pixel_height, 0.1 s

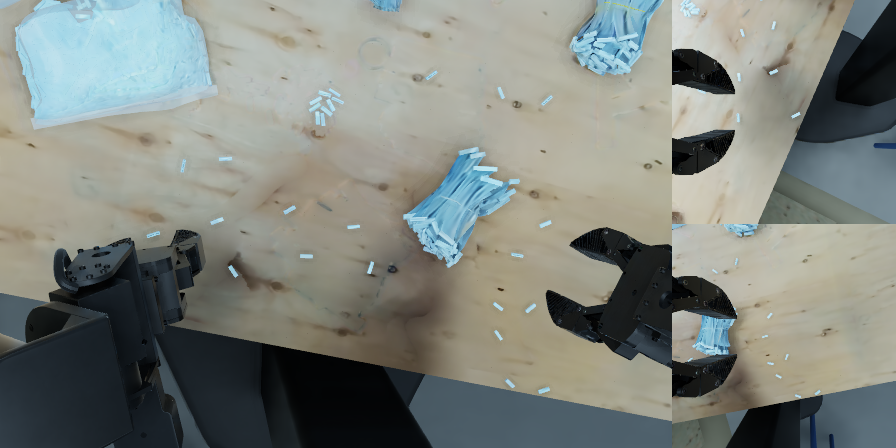R 355 694 -206, -5 100 -8, -48 -9 -87, 44. L -35 790 -187, 11 99 2, -98 11 -15, 44. Camera 850, 17 96 -21, 98 -18 0

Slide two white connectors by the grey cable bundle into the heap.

R562279124499490499499 L155249060500500500499
